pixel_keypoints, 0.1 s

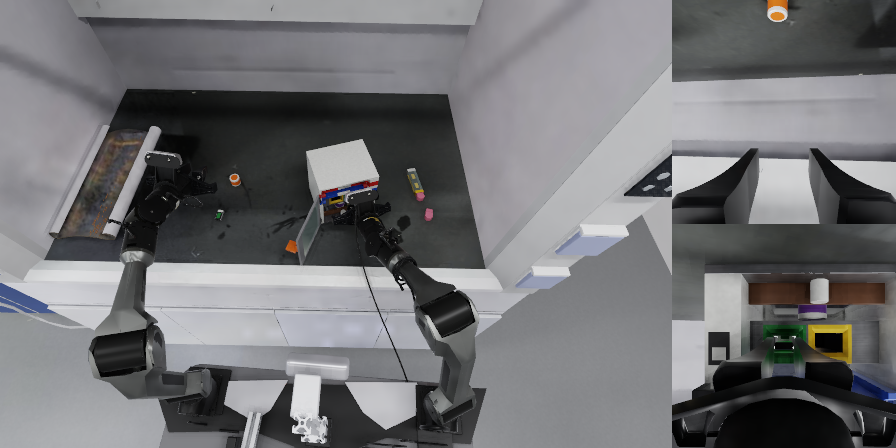R 51 -66 1048, -26 -54 80, -96 24 -15, 18. L -349 -134 905, 15 -57 81, -99 -14 8, 37. Camera 940, 1 -51 -86

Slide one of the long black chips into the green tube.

R531497500521462499514465501 L336456500349417500373422500
